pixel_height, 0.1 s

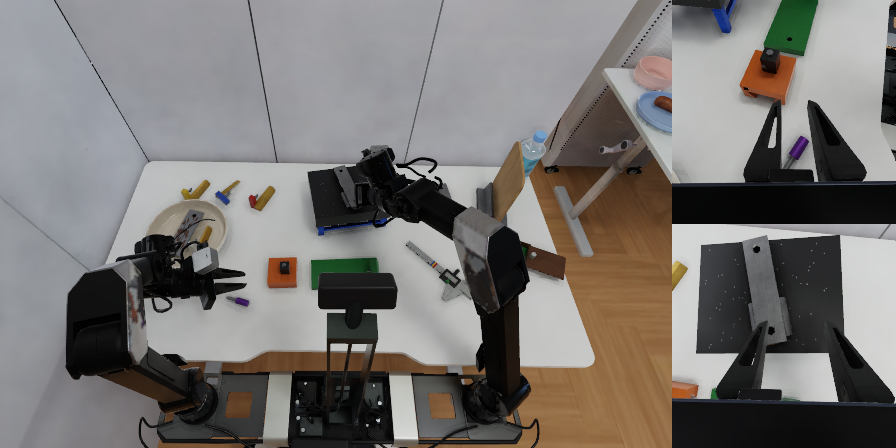R 91 692 564, -15 69 71, 99 6 15, 52. L -206 754 351, 84 47 27, 31 0 -95, 25. Camera 853, 1 83 56, 100 -1 0

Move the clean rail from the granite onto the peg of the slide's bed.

R363186153504493499501 L240280099500500500501
